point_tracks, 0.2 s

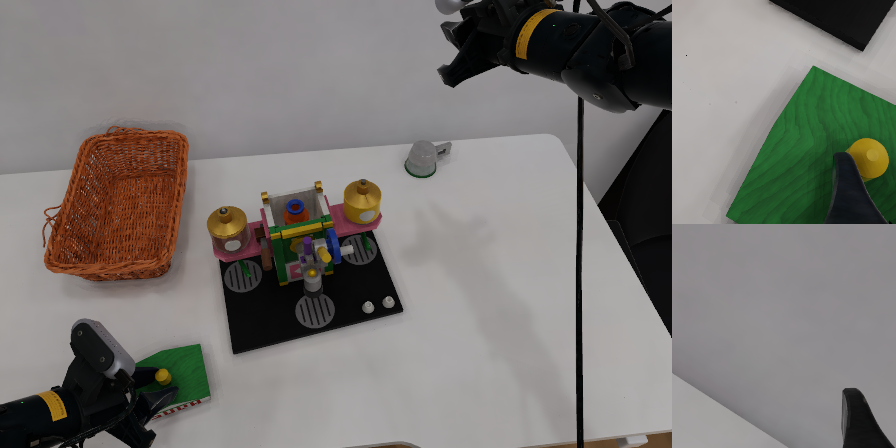R 145 -232 557, -35 -46 82, 76 -65 -4, 20. L -235 211 634, 47 1 88, 75 52 -40, 34. Camera 695, 0 -60 -80
0: (530.5, 39.1, 0.459)
1: (447.2, 35.6, 0.558)
2: (473.9, 12.7, 0.557)
10: (71.6, 414.9, 0.528)
11: (170.7, 397.5, 0.623)
12: (146.3, 370.8, 0.645)

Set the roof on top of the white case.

0: (530.6, 39.1, 0.459)
1: (447.4, 35.5, 0.558)
2: (473.7, 12.9, 0.557)
10: (78.7, 407.8, 0.538)
11: (175.1, 390.3, 0.634)
12: (149.8, 364.3, 0.655)
